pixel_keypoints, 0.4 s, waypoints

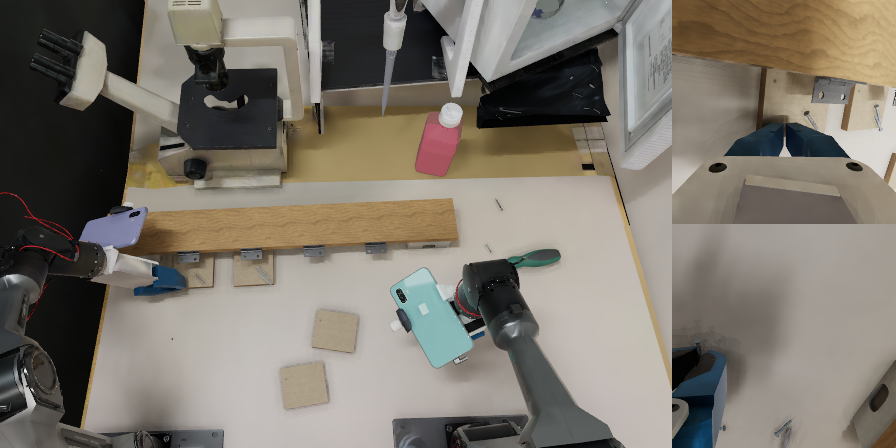R 236 187 950, 1 37 93, -44 -83 33, 3. L -309 117 977, 52 17 84, 83 -35 -44, 2. Camera 973, 1 -38 -92

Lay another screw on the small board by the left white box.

R639625493625651495620639493 L290582504347585504338592506
